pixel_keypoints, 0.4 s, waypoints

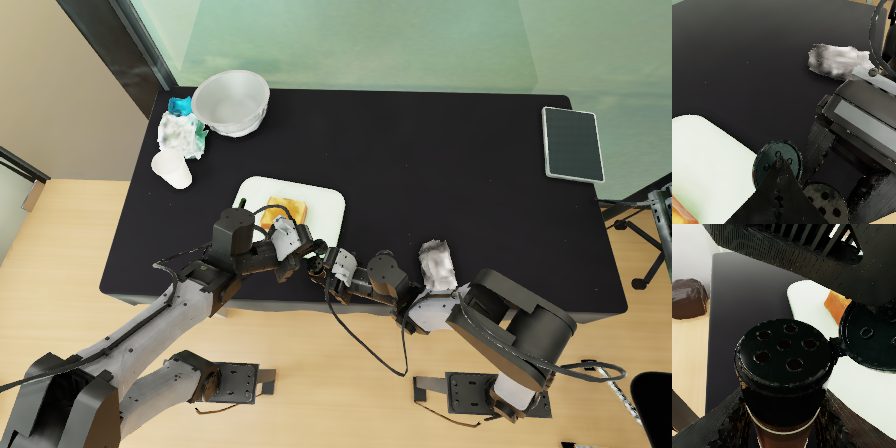R -44 103 767, -89 -19 41, 35 -86 37, 37. L -45 49 714, 84 -11 54, 36 85 -39, 0. Camera 805, -1 -39 -92

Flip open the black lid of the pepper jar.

R530588500479574509482562491 L426546505481539500479526500
